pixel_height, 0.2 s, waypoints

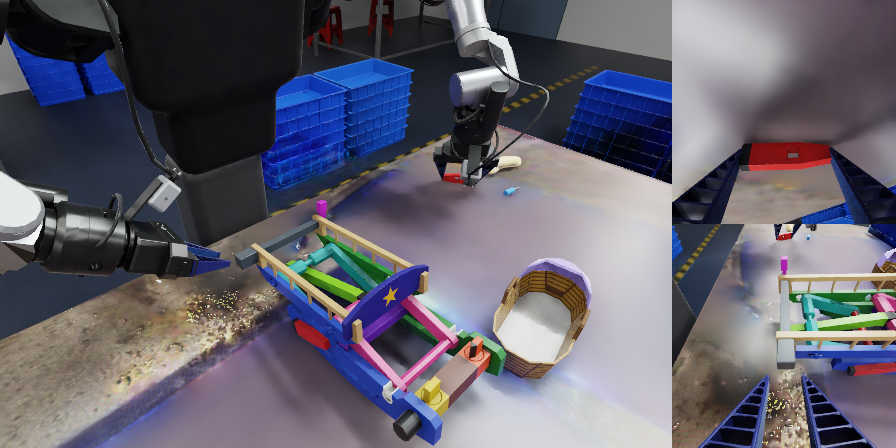R -188 438 490, 69 51 51, 65 -14 -75, 34. L 320 532 903, 6 96 26, -98 1 20, 86. Camera 550, 0 60 80, 100 0 0

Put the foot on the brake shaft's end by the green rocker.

R225264107499500499540 L460175026500500500459
